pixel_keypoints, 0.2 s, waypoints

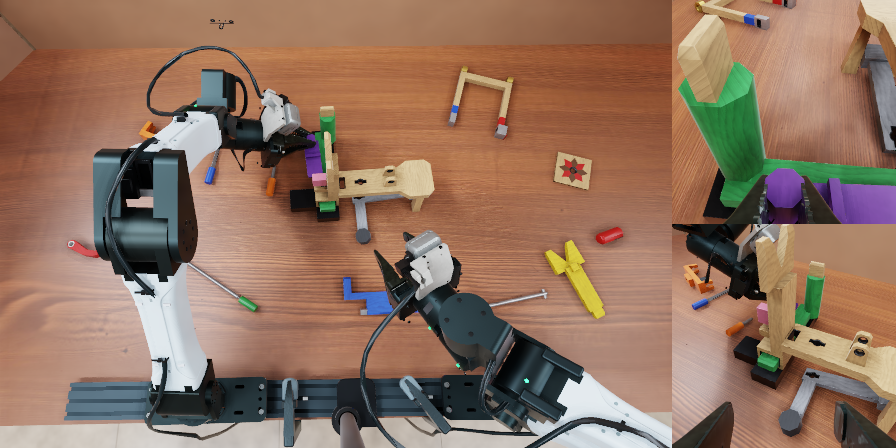R 87 36 618, -48 -66 57, 86 -48 16, 51. L -54 -162 802, 91 0 42, 15 94 -32, 15. Camera 787, 0 -31 -95

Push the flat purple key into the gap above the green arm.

R608631500537555499578518500 L418366507480384503479370497
